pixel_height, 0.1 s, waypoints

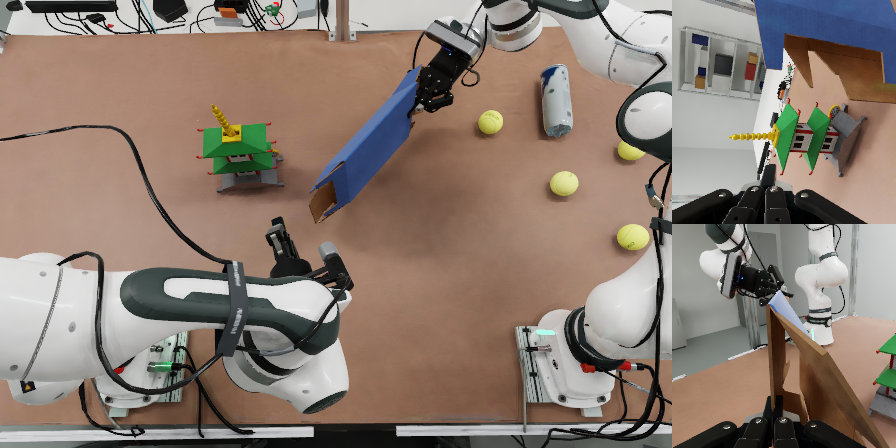R 160 774 567, -64 22 -74, -75 5 66, 4. L -123 726 274, -28 33 90, 25 93 -26, 0. Camera 1039, -1 94 35, 100 1 0

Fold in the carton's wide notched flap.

R416125231502495498496 L278224313501500499500
